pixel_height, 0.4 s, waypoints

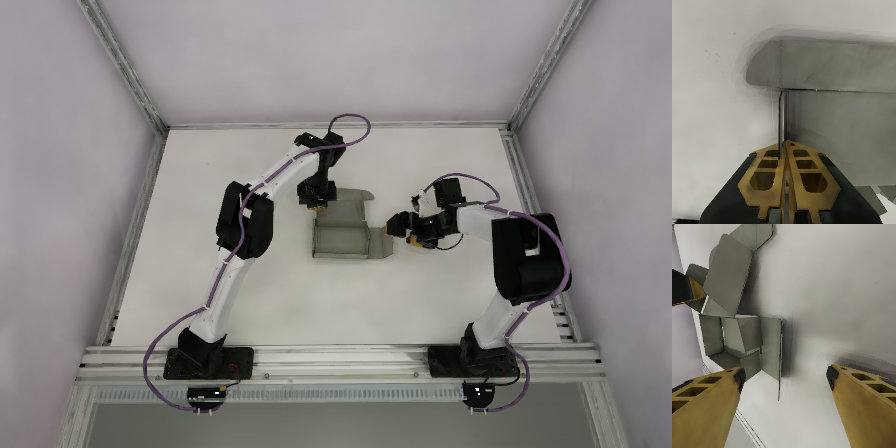R 169 911 477, -63 76 18, 77 63 3, 80. L -56 906 566, -4 100 1, 100 4 3, 1. Camera 955, 0 87 49, 100 0 0

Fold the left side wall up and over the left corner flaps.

R400236044500500500499 L319211039489501503499
